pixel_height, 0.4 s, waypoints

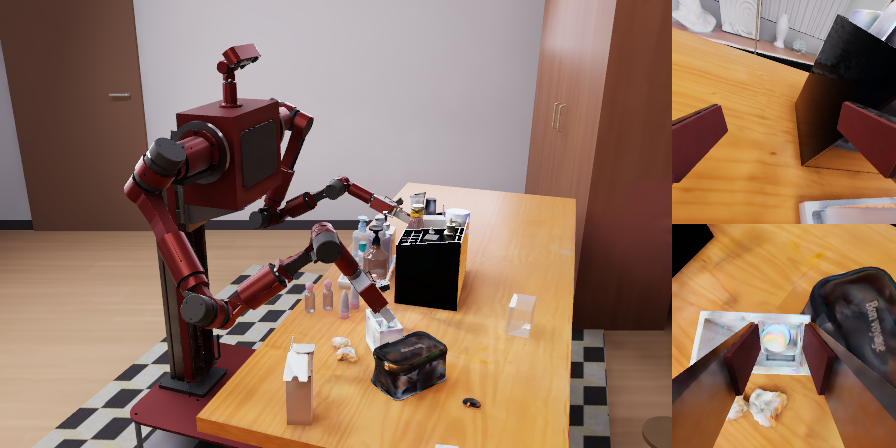R 129 773 1448, 55 82 16, 28 0 -96, 35. L 269 762 2123, 86 37 -35, -25 -29 -92, 92. Camera 903, 0 34 94, 100 0 0

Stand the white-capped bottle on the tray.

R388316121500499500492 L412220141
